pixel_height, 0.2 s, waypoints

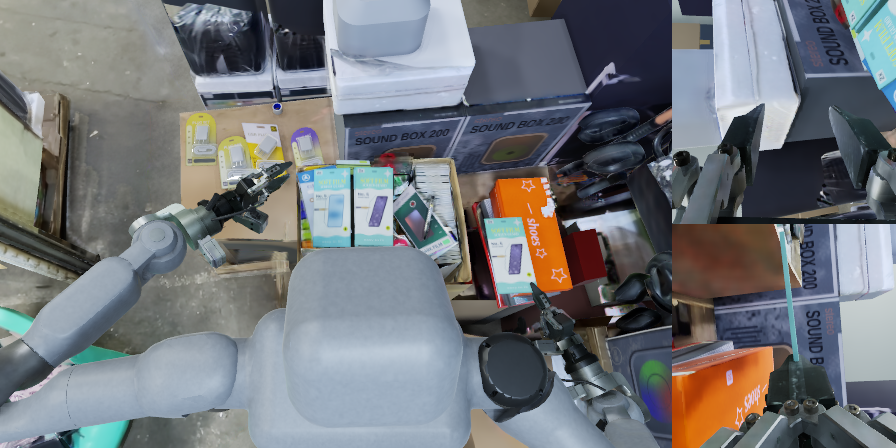R 433 1052 209, -37 14 92, -4 -99 13, 3. L -106 905 421, 74 24 62, -18 97 -16, 44. Camera 1316, 0 95 32, 100 0 0

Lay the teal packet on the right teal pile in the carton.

R524278280504497501497 L287171411500500500500
